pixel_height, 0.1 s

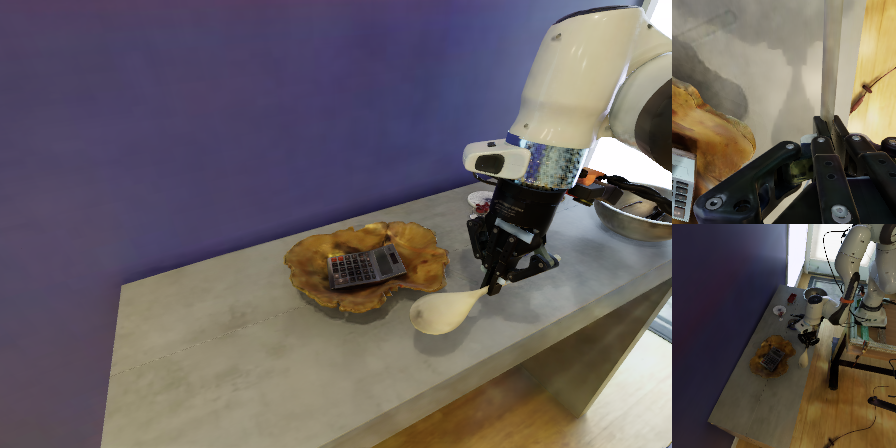R 219 349 358, -12 99 -8, 45 -2 -89, 8. Camera 442, -2 54 84, 100 4 0

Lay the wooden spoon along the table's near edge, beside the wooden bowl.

R489304056501496502492
